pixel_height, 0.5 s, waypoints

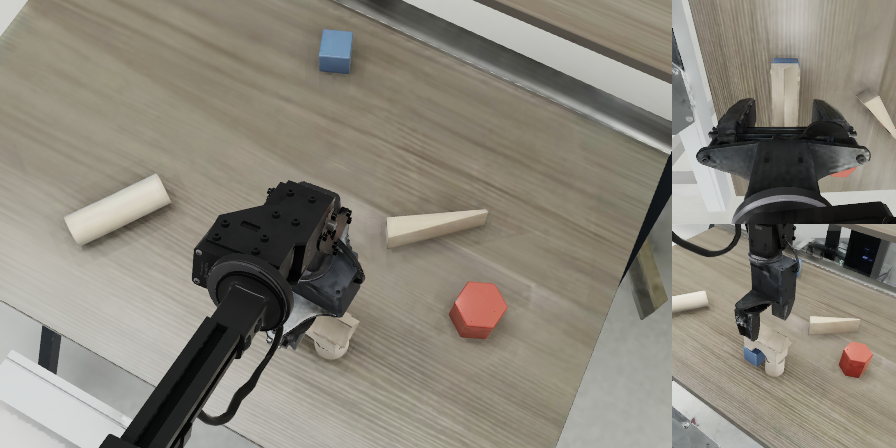R -19 667 205, 2 100 -3, 51 1 86, 51. Camera 761, 0 93 37, 100 0 0

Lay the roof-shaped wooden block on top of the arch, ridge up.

R292309140502498500501
